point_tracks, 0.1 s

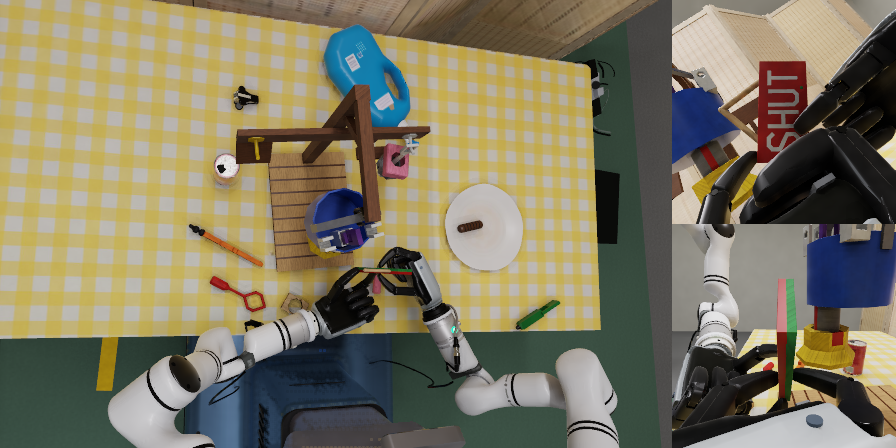R 82 91 929, -94 -8 -33, 5 -99 9, 9, tips -7 83 130, -5 117 136, -14 89 85, -32 88 81, -51 93 79. L 56 94 937, 43 -87 -23, 64 11 76, 45, tips 13 64 135, 15 129 142, 20 86 84, 37 87 77, 56 94 73. Camera 1032, 25 -9 -96
0: (432.5, 273.6, 0.968)
1: (377.9, 278.5, 0.928)
2: (378.5, 263.5, 0.930)
3: (-0.007, 0.083, 0.130)
4: (-0.005, 0.117, 0.136)
5: (-0.014, 0.089, 0.085)
6: (-0.032, 0.088, 0.081)
7: (-0.051, 0.093, 0.079)
10: (338.3, 323.0, 0.964)
11: (374.4, 272.8, 0.961)
12: (354.6, 271.6, 0.912)
13: (0.013, 0.064, 0.135)
14: (0.015, 0.129, 0.142)
15: (0.020, 0.086, 0.084)
16: (0.037, 0.087, 0.077)
17: (0.056, 0.094, 0.073)

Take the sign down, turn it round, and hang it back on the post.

0: (432.5, 273.5, 0.968)
1: (378.0, 276.1, 0.928)
2: (378.4, 265.8, 0.930)
10: (338.2, 322.9, 0.965)
11: (377.0, 273.0, 0.969)
12: (351.4, 271.3, 0.906)
13: (0.013, 0.059, 0.135)
14: (0.015, 0.133, 0.143)
